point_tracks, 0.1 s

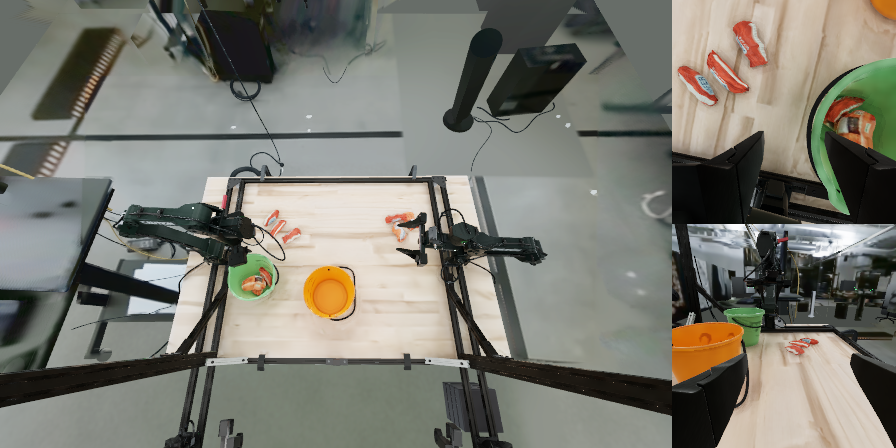R 217 46 899, -99 -9 5, 10 -93 35, 80. L -302 70 915, 26 33 91, 20 90 -39, 44. Camera 1044, -1 -39 -92
0: (435.6, 240.8, 0.893)
1: (399.5, 251.6, 0.881)
2: (400.1, 223.8, 0.917)
10: (226.7, 234.0, 0.806)
11: (249.4, 253.1, 0.902)
12: (248.0, 235.8, 0.927)

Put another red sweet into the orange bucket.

10: (227.0, 224.4, 0.848)
11: (253.9, 239.5, 0.945)
12: (248.3, 224.6, 0.970)
